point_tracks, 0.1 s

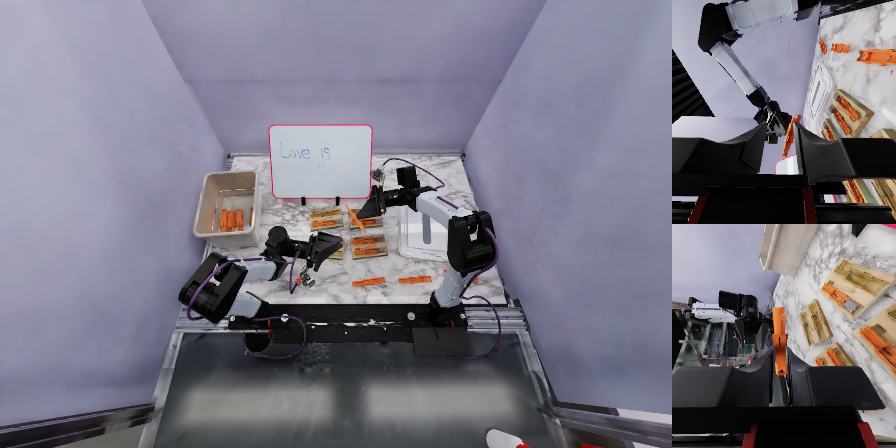R 84 -34 915, -97 16 20, 21 5 98, 18. L 8 66 844, 99 13 -8, 1 50 87, 44. Camera 957, 0 -49 -87
0: (395.3, 208.2, 0.891)
1: (359.7, 213.7, 0.896)
2: (360.9, 214.6, 0.933)
10: (301.7, 239.5, 0.853)
11: (338.3, 248.7, 0.871)
12: (338.4, 240.1, 0.816)

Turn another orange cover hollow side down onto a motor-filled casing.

0: (396.4, 206.3, 0.903)
1: (363.4, 218.5, 0.927)
2: (364.2, 218.0, 0.947)
10: (301.5, 239.7, 0.855)
11: (338.0, 249.1, 0.873)
12: (338.1, 240.2, 0.817)
